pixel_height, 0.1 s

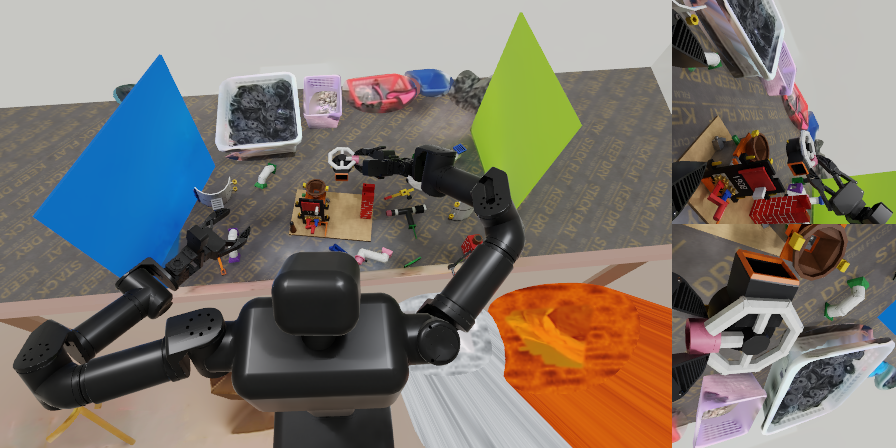R 66 1002 814, -62 55 56, 1 -70 71, 28. L -301 974 567, 55 23 80, 76 24 -60, 77. Camera 1178, -1 87 49, 100 1 0

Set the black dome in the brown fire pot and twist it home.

R353161183500493501472 L240219204
